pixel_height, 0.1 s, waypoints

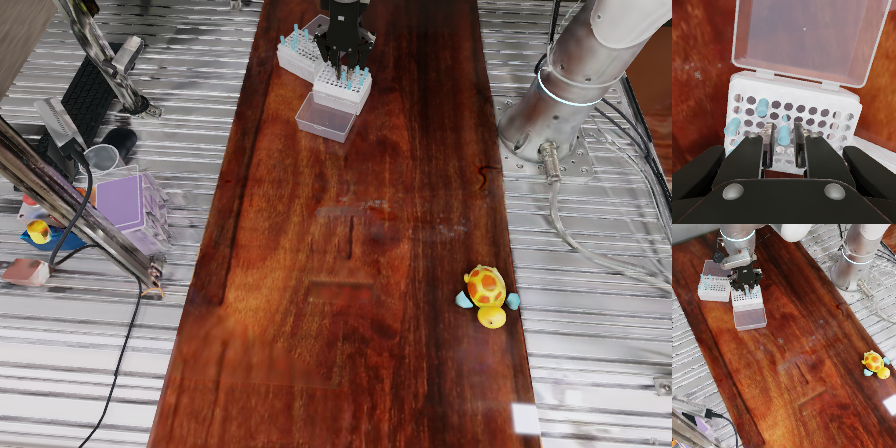R 16 614 688, 0 100 0, -98 0 21, 16. Camera 691, 0 89 45, 100 0 0

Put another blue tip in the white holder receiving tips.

R344074074500500500484
